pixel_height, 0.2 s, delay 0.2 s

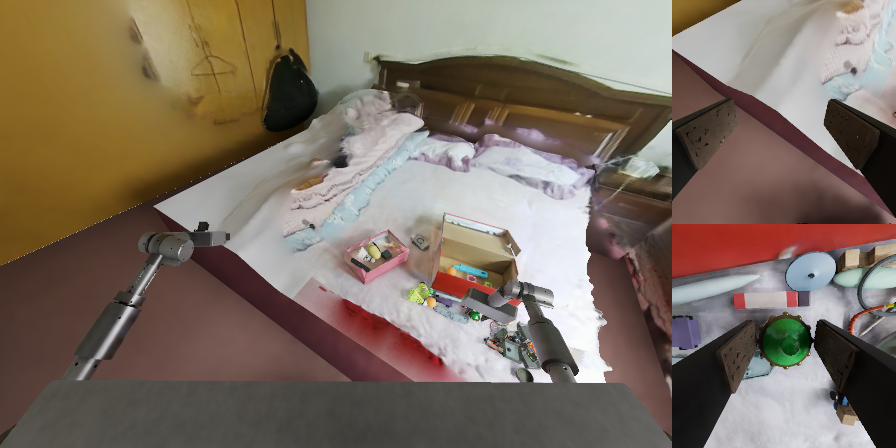R 564 886 424, 13 97 20, 84 0 -54, 49. L -440 611 583, 0 69 72, 100 -2 1, 78. Base. Camera 918, 0 68 73, 100 -1 0

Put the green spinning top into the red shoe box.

R484301121502494498494 L216237306500500500500 B500500500
